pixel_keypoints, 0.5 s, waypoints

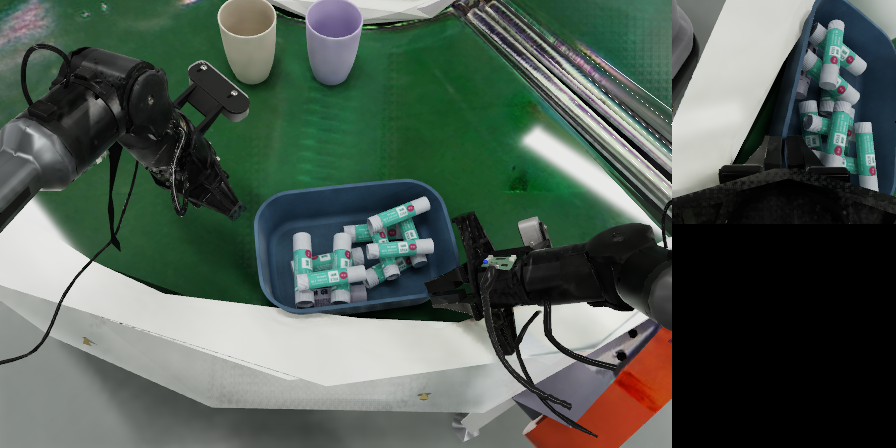R 122 78 715, -68 18 71, -33 -94 -7, 4. L -149 -41 692, 12 29 95, -73 -62 29, 27. Camera 730, 6 -47 -88

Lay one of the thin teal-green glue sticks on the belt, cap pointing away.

R698582500609622501599579499 L327378500356429499382462501
